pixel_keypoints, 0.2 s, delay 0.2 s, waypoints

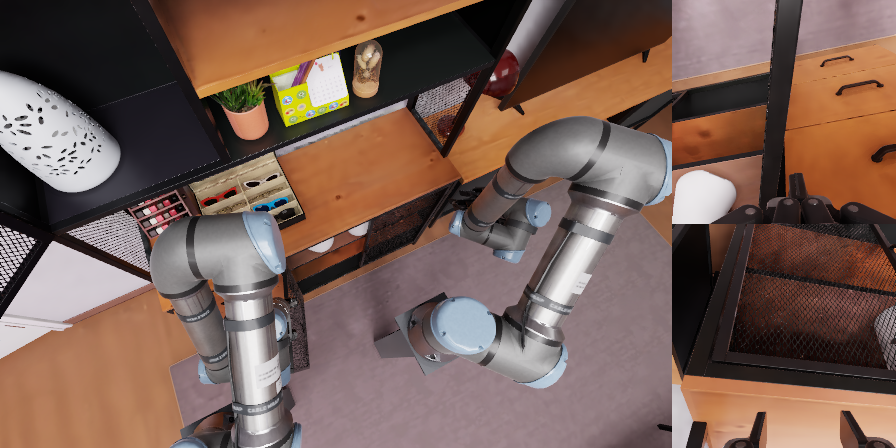R 440 -97 1184, -43 -22 88, -79 57 -24, 52. L -189 264 1097, -9 5 99, -97 23 -10, 0. Camera 644, 0 -39 -92

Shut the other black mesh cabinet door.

R647468500628451501612469499 L436635499437626499442623499
